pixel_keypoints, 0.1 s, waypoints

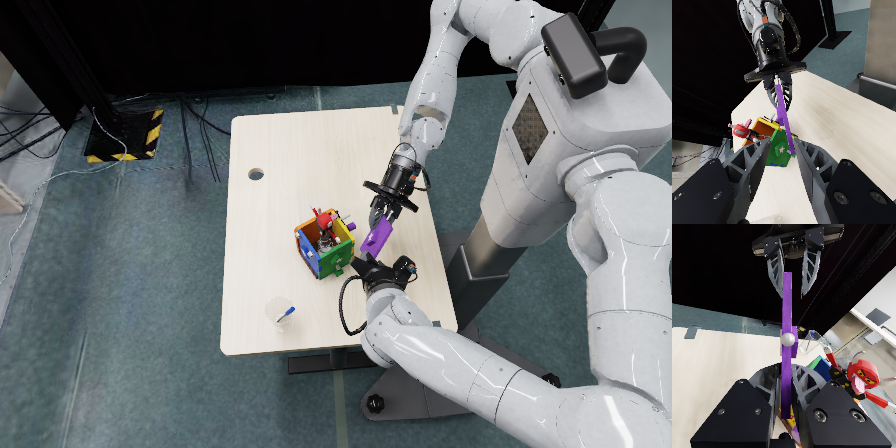R 95 13 1035, -43 90 0, -88 -41 -25, 7. L 82 78 928, -5 -38 92, 76 59 29, 28. Camera 1071, 0 -50 -86

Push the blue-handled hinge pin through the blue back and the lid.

R560441500543510499535505501 L529591483524580492511550494
